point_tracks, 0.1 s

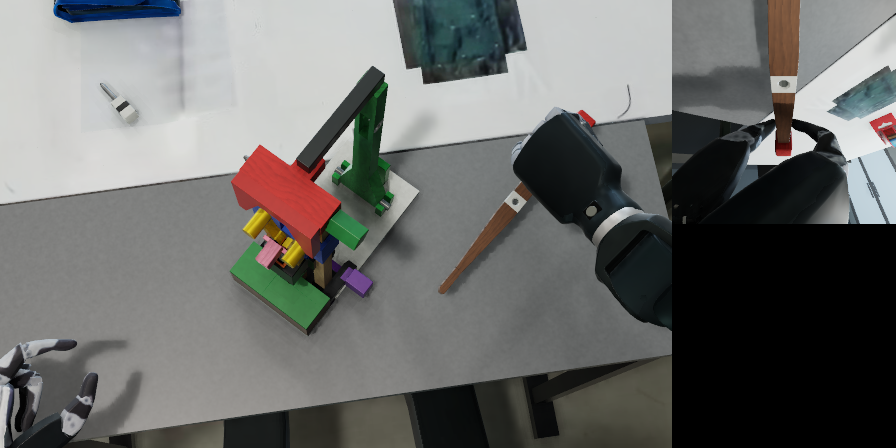R 229 -67 996, 24 -27 93, -76 -65 0, 15, tips 19 95 171, 20 132 188, 2 93 123, -16 98 125, -34 101 121. L -237 129 859, 82 -52 23, -44 -84 -32, 29, tips 11 91 169, 14 141 181, 20 94 118, 37 92 111, 53 94 119. Camera 1018, 0 -27 -96
0: (545.1, 188.2, 0.884)
1: (560.6, 172.5, 0.996)
2: (535.7, 151.0, 0.996)
3: (0.019, 0.095, 0.171)
4: (0.020, 0.132, 0.188)
5: (0.002, 0.093, 0.123)
6: (-0.016, 0.098, 0.125)
7: (-0.034, 0.101, 0.121)
10: (-37.4, 437.2, 0.832)
11: (66.5, 342.0, 0.851)
12: (94.6, 383.9, 0.867)
13: (0.011, 0.091, 0.169)
14: (0.014, 0.141, 0.181)
15: (0.020, 0.094, 0.118)
16: (0.037, 0.092, 0.111)
17: (0.053, 0.094, 0.119)

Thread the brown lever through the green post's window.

0: (542.5, 166.5, 0.875)
1: (547.3, 142.2, 0.987)
2: (533.5, 129.8, 0.986)
4: (0.020, 0.131, 0.188)
10: (-37.4, 437.2, 0.832)
11: (65.1, 340.0, 0.851)
12: (96.0, 385.9, 0.868)
13: (0.011, 0.092, 0.169)
14: (0.014, 0.140, 0.181)
